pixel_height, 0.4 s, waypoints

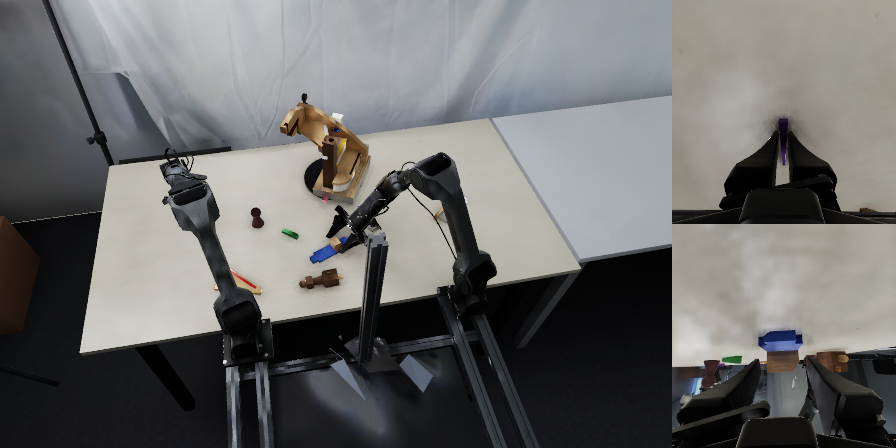R 5 1117 832, -67 61 -43, 53 0 -85, 59. L -437 1127 933, 1 100 5, 98 0 -22, 9. Camera 1146, 0 78 63, 100 0 0

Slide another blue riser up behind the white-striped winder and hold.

R337242029500500500501 L197218023506499523491
